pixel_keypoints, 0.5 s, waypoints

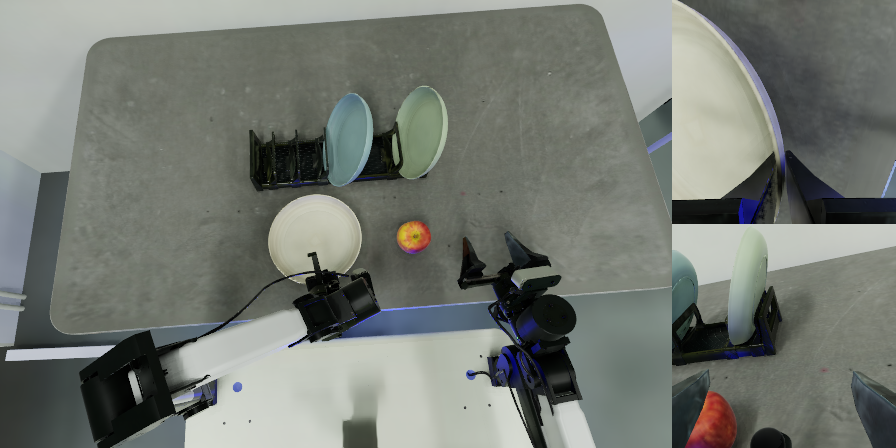R 285 31 741, -22 -83 51, 96 -9 27, 88. L -24 118 802, -3 -20 98, 23 95 20, 4. Camera 853, -1 -30 -96

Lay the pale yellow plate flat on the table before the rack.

R680613500 L490628545489606541485574533
